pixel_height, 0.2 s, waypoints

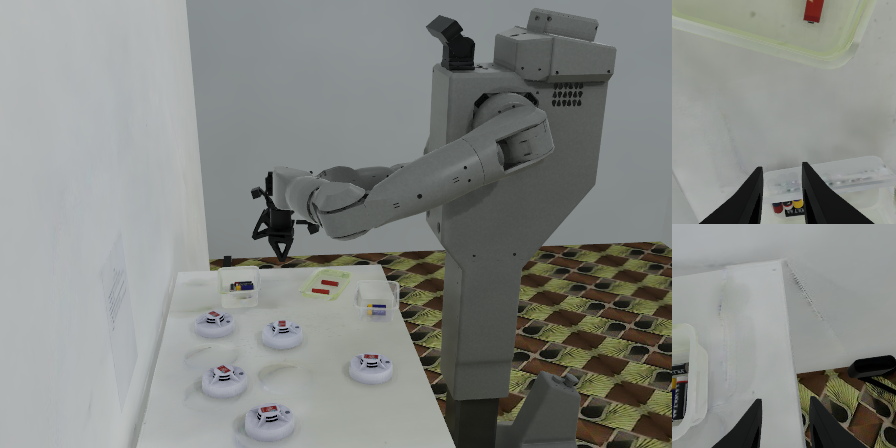R -234 768 2016, -74 68 -5, 2 9 100, 29. L -149 782 1881, 1 100 0, -5 0 -100, 24. Base. Camera 884, 0 34 94, 100 0 0

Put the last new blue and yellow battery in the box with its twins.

R256234116500500500502 L275256104500495501495 B500500500
